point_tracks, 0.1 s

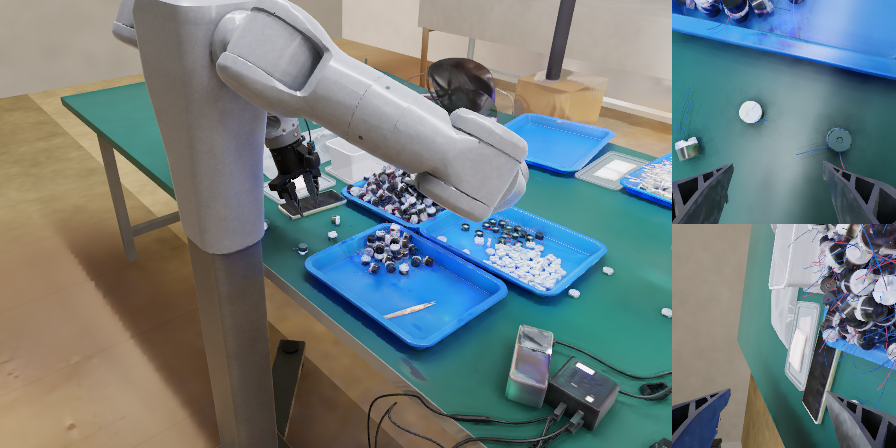R 142 -116 1144, -53 -14 83, 30 89 34, 50. L -65 -38 1162, 29 83 47, -55 55 -63, 50. Camera 651, 0 -86 -51
0: (442.7, 172.7, 1.044)
1: (398.7, 153.6, 1.132)
2: (407.3, 184.4, 1.156)
10: (287.2, 156.7, 1.105)
11: (296.2, 215.2, 1.140)
12: (315.3, 198.1, 1.184)

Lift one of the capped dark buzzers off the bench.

0: (438.8, 174.0, 1.058)
1: (395.7, 154.9, 1.143)
2: (401.2, 180.2, 1.165)
10: (289.2, 159.7, 1.098)
11: (296.2, 217.2, 1.137)
12: (313.5, 203.6, 1.173)
